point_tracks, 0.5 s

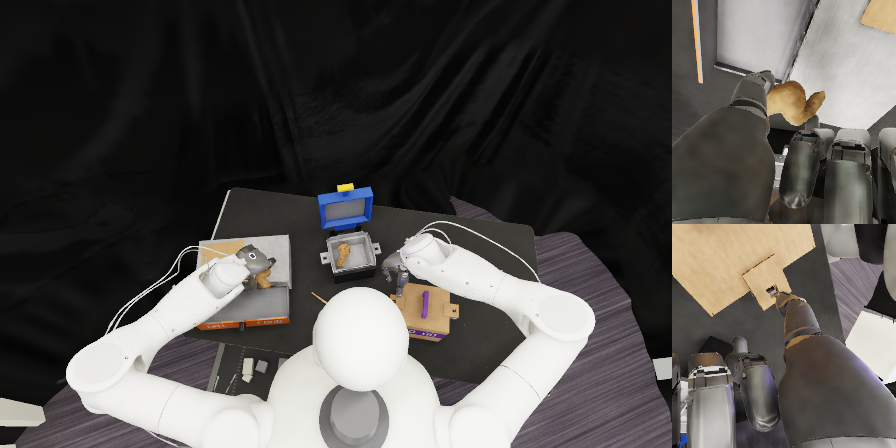R 182 188 1121, 8 80 60, 24 57 -79, 55, tips -47 -66 205, -45 -133 203, -23 -72 106, -6 -78 95, 15 -80 89. L -236 161 1156, -14 42 90, 42 -80 44, 54, tips -50 67 200, -50 137 202, -18 76 104, 0 81 93, 21 83 87. Camera 1243, 0 -48 -88
0: (396.6, 256.6, 1.049)
1: (391.6, 277.5, 1.150)
2: (400.7, 294.8, 1.091)
3: (-0.047, -0.066, 0.205)
4: (-0.045, -0.133, 0.203)
5: (-0.023, -0.072, 0.106)
6: (-0.006, -0.078, 0.095)
7: (0.015, -0.080, 0.089)
10: (258.7, 263.0, 1.049)
11: (266.6, 265.4, 1.173)
12: (254.6, 285.8, 1.140)
13: (-0.050, 0.067, 0.200)
14: (-0.050, 0.137, 0.202)
15: (-0.018, 0.076, 0.104)
16: (0.000, 0.081, 0.093)
17: (0.021, 0.083, 0.087)

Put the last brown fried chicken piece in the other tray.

0: (396.6, 256.6, 1.049)
1: (391.5, 277.3, 1.151)
2: (400.9, 295.1, 1.090)
10: (306.7, 242.7, 1.066)
11: (307.2, 253.2, 1.180)
12: (302.6, 261.4, 1.167)
